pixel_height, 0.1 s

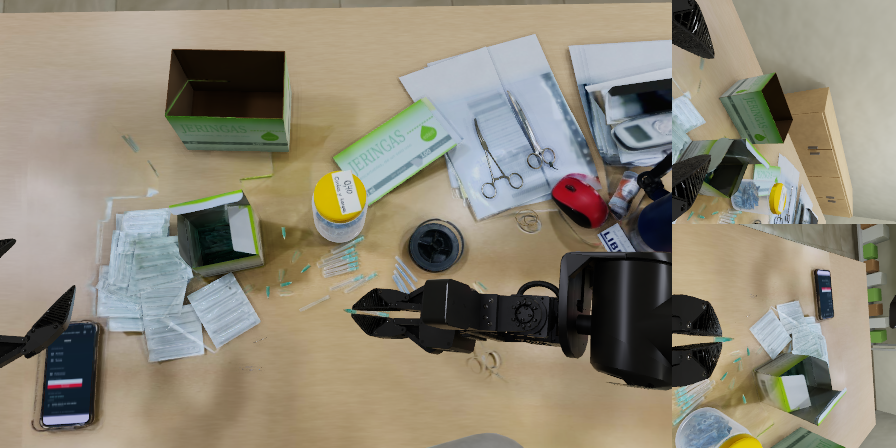R 32 797 76, -76 64 10, 13 -1 99, 5. L -367 731 137, 53 30 79, 80 14 -59, 92. Camera 967, 0 97 24, 100 0 0

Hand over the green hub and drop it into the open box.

R360312170500500500495 L081235255500518507500
